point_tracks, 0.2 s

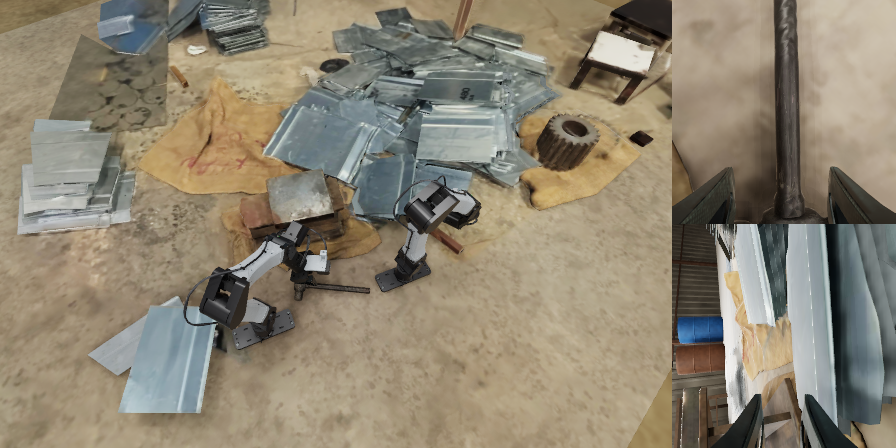R 299 -86 1376, -63 -42 65, 27 67 69, 23. L -71 177 1269, 50 51 70, -10 84 -54, 50. Camera 1233, 0 -56 -83
0: (444.3, 213.5, 1.298)
1: (416.7, 196.3, 1.361)
2: (418.1, 204.6, 1.391)
10: (294.7, 260.7, 1.185)
11: (313.6, 285.9, 1.250)
12: (316.3, 267.1, 1.288)

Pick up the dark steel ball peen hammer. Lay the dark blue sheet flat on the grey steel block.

0: (444.3, 213.5, 1.298)
1: (416.7, 196.2, 1.361)
2: (418.1, 204.7, 1.391)
10: (294.4, 263.2, 1.186)
11: (313.8, 289.2, 1.247)
12: (316.6, 270.5, 1.287)
